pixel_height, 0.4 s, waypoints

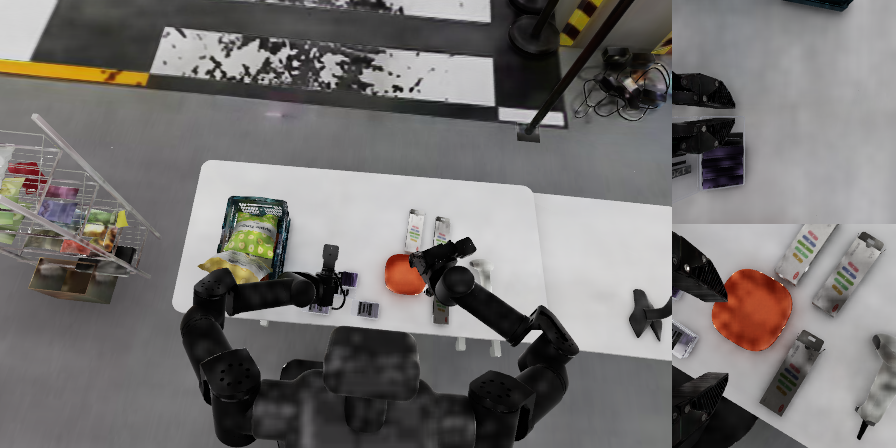R 283 1301 337, 0 100 0, 40 0 -91, 78. L -6 1423 378, 7 91 41, 99 0 -15, 11. Camera 1457, 1 93 37, 100 -1 0

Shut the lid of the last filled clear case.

R420278156500500500501 L338287079467503489491
